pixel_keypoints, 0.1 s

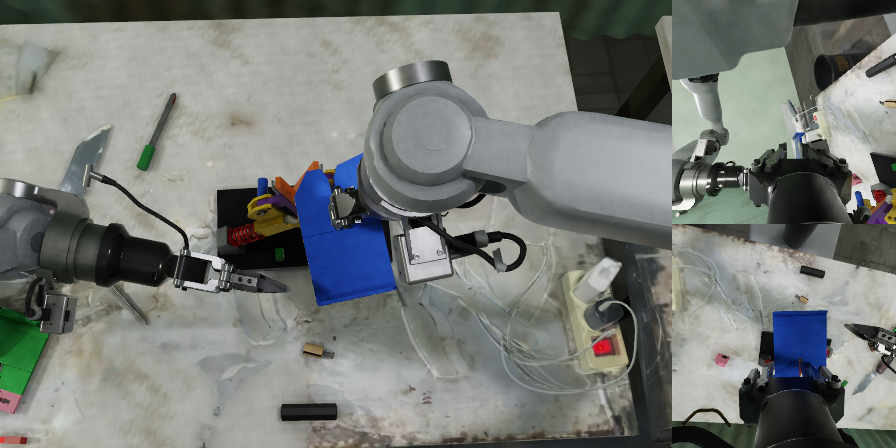R 30 -8 801, -13 15 98, -97 19 -15, 43. L -63 70 771, 98 20 9, -12 13 99, 20. Camera 996, 0 -35 -94

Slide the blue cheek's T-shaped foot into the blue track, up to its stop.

R535473477525494476508502484 L333563501441596504443594498
